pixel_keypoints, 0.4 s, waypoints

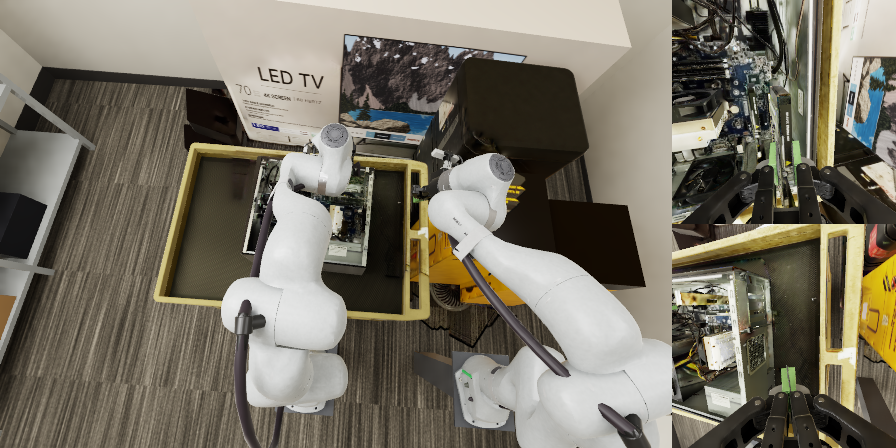R 264 -84 1015, -30 11 95, 95 17 28, 0. L 9 -181 1102, 3 10 99, 11 -99 10, 17. Camera 1218, 0 -30 -95

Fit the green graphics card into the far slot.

R596441569569453553573455555 L502422558502431551502438553
